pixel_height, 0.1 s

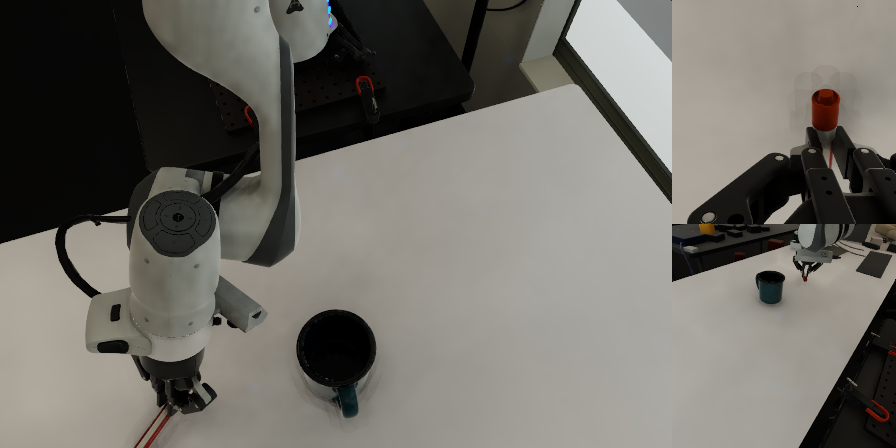R -220 783 188, -21 94 -27, 79 0 -62, 17. Camera 825, 0 86 51, 100 0 0

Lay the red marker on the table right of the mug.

R165425019494502504483
